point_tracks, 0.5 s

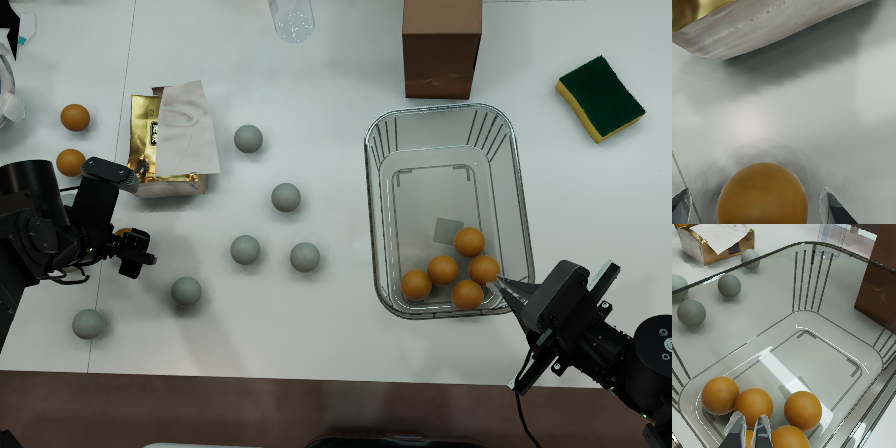R 186 70 703, -66 -49 57, 66 -74 12, 6. L -290 23 868, 17 0 98, 94 31 -17, 58. Camera 845, -8 -26 -96
0: (603.9, 354.5, 0.634)
1: (498.5, 296.9, 0.701)
2: (513.2, 279.1, 0.704)
10: (70.7, 243.3, 0.750)
11: (147.7, 249.9, 0.862)
12: (97.1, 232.1, 0.875)

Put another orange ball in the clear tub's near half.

0: (603.2, 358.7, 0.645)
1: (500.4, 304.2, 0.718)
2: (514.9, 287.0, 0.721)
10: (71.4, 242.2, 0.752)
11: (137.4, 245.3, 0.866)
12: (108.2, 235.1, 0.873)
